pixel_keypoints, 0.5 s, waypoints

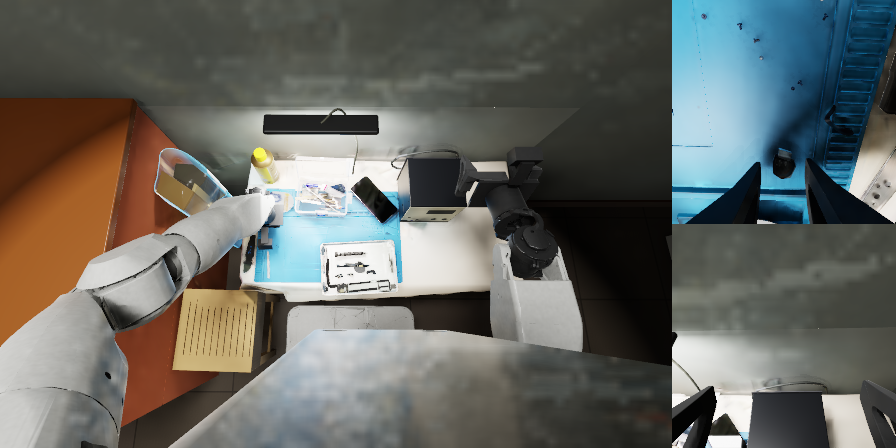R 294 -122 643, -2 -80 60, 100 -1 2, 89. L -211 -4 1092, 0 26 97, -100 3 -1, 28. Base. Head 0 75. Camera 1072, 0 -26 -97

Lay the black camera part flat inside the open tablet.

R670479502623407501678406501 L429483506431500505442499505 B500500500
